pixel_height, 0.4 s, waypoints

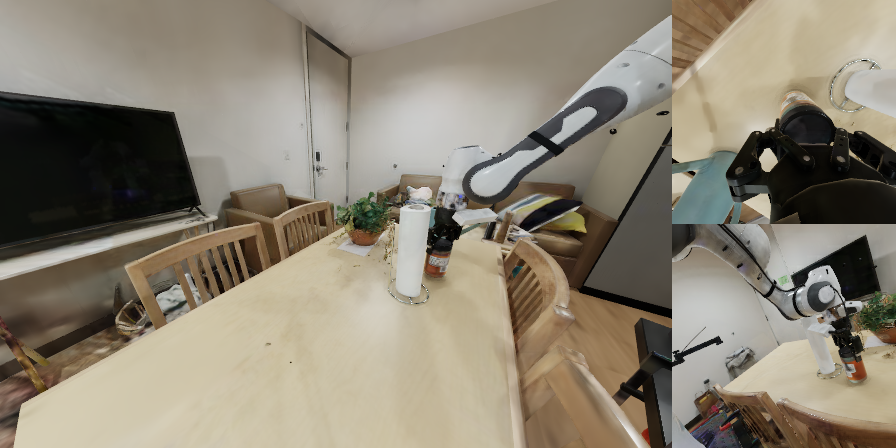R 363 342 590, -2 100 2, -95 -2 -31, 74. Camera 438, 0 37 93, 100 1 0

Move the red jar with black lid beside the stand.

R437251094503499499459
